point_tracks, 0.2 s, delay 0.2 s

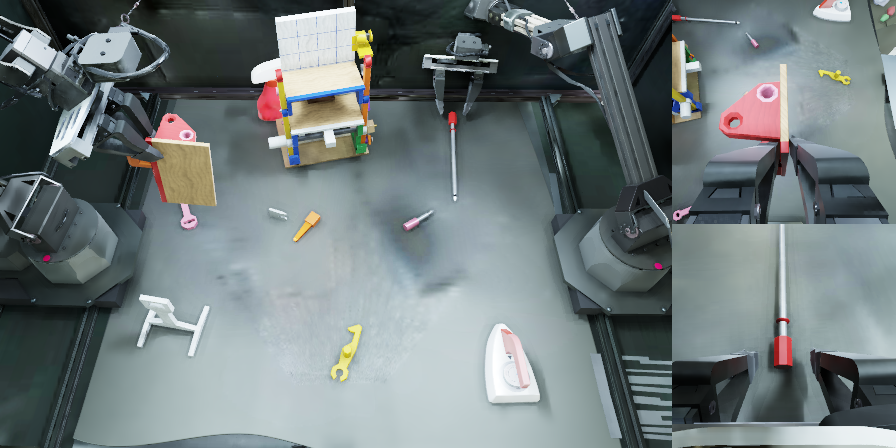R 252 -245 1086, -7 97 24, -99 -9 6, 42. L -233 -94 647, 61 44 66, -2 84 -54, 5. Camera 810, -1 -54 -84
0: (460.7, 51.2, 1.058)
1: (467.9, 111.0, 1.085)
2: (438.8, 108.9, 1.088)
10: (63.3, 92.7, 0.568)
11: (151.5, 158.0, 0.640)
12: (155.8, 142.9, 0.654)

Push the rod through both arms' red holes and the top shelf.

0: (459.8, 59.8, 1.063)
1: (467.5, 119.1, 1.089)
2: (438.2, 117.0, 1.093)
10: (63.2, 92.7, 0.568)
11: (151.9, 156.5, 0.641)
12: (155.3, 144.6, 0.652)
